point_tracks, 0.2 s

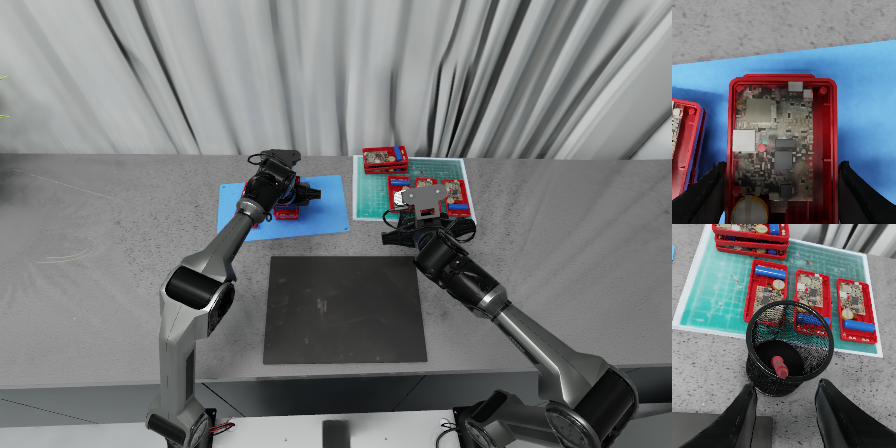R 177 -4 787, 9 -26 96, 98 -16 -14, 31. L -122 -72 959, -3 1 100, 100 3 3, 60. Camera 821, 2 -56 -83
0: (431.1, 239.5, 0.672)
1: (409.9, 223.8, 0.791)
2: (435.2, 219.8, 0.784)
10: (281.7, 190.5, 0.839)
11: (303.2, 195.6, 0.960)
12: (271.0, 194.7, 0.958)

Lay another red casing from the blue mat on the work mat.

0: (431.2, 239.5, 0.671)
1: (410.2, 223.6, 0.790)
2: (434.9, 219.7, 0.783)
10: (290.8, 202.9, 0.816)
11: (309.6, 206.9, 0.936)
12: (281.4, 205.8, 0.935)
